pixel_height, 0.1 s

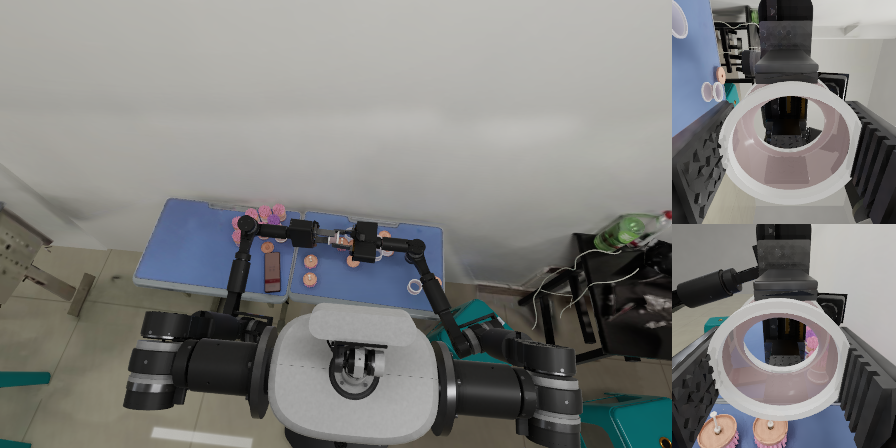R 18 1094 574, -99 1 11, 11 0 99, 47. L -1 1093 578, 99 -1 -11, -1 -100 -1, 48. Camera 1301, 1 87 50, 100 -1 0

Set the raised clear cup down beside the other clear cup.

R337239207500500500495 L331237208500500500499
